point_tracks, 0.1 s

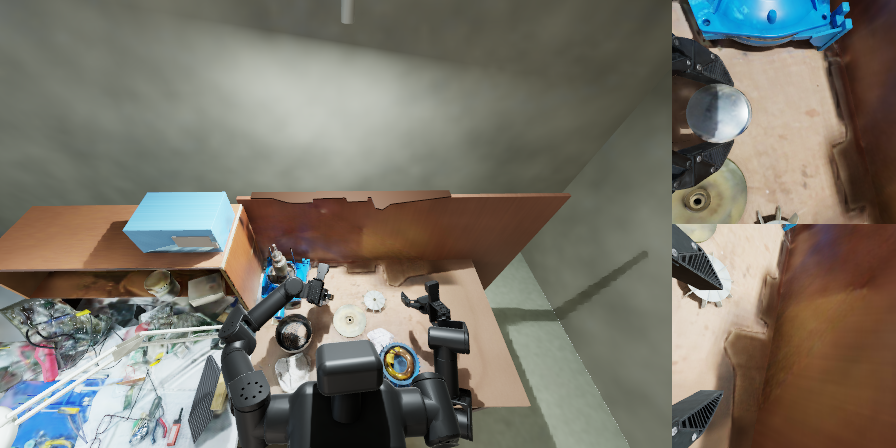R 349 291 1202, -22 -24 94, 96 -22 17, 108. L -63 348 1287, 10 33 94, 97 19 -17, 66. Camera 1301, 0 -65 -76
0: (427.5, 302.0, 1.089)
1: (400.0, 292.0, 1.191)
2: (425.7, 284.6, 1.213)
10: (319.1, 293.7, 1.174)
11: (331.6, 297.9, 1.280)
12: (314.6, 293.8, 1.294)

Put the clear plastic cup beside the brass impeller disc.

10: (324.2, 288.7, 1.191)
11: (335.7, 293.6, 1.295)
12: (320.5, 289.1, 1.311)
